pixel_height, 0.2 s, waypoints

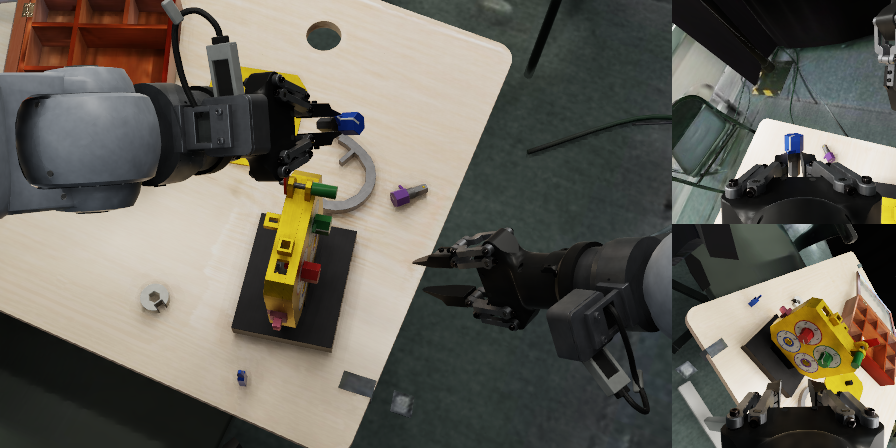R 90 822 290, -65 70 28, -36 -62 70, 31. L 0 734 411, 58 70 42, 6 48 -88, 14. Camera 1015, 0 92 39, 100 0 0

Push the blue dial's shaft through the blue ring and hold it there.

R427276193500500500501 L328125281502502499486
